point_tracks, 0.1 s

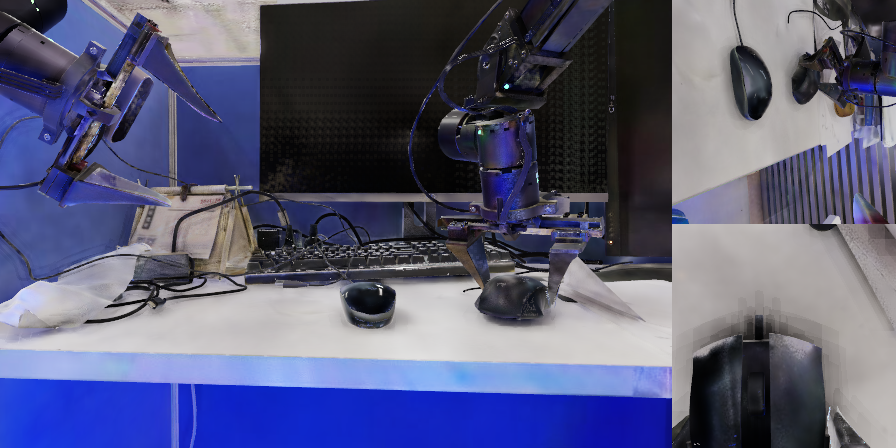R 207 73 487, 19 94 26, 76 2 -65, 65. L -136 -59 380, 79 47 40, 57 -81 -17, 87. Camera 120, 1 -100 -4
0: (508.1, 186.6, 0.455)
1: (481.0, 283.9, 0.514)
2: (558.1, 293.0, 0.459)
10: (40.4, 76.1, 0.332)
11: (214.7, 106.4, 0.371)
12: (153.9, 206.7, 0.389)

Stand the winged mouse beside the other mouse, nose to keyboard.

0: (496.0, 163.6, 0.444)
1: (476.4, 266.0, 0.496)
2: (532.5, 269.8, 0.463)
10: (40.4, 76.4, 0.332)
11: (214.7, 106.5, 0.371)
12: (153.6, 207.2, 0.389)
